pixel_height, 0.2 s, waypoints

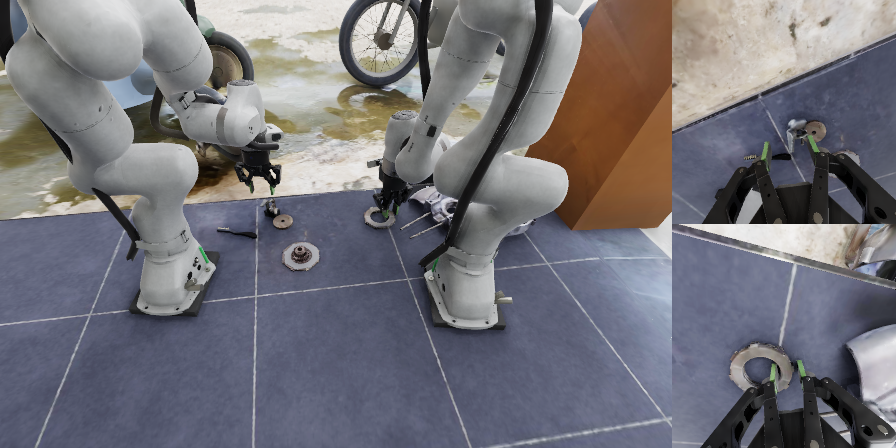R 180 773 870, 0 100 0, 89 1 45, 35. L -235 692 881, 1 100 -1, 99 -1 -12, 62. Camera 788, 0 69 72, 100 0 0

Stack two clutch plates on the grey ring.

R390212016500500499499 L262191095500500500501
